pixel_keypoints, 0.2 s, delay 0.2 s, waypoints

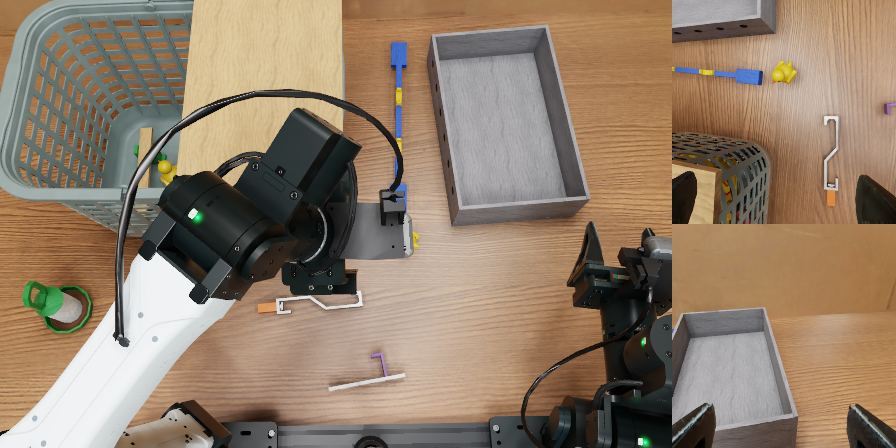R 346 14 697, 14 -86 48, 99 11 -10, 63. L 10 12 624, 39 5 92, 6 100 -8, 75. Camera 895, -4 -34 -94

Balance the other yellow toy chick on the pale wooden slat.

R796657493755509494829527492 L562473625556570603586459614
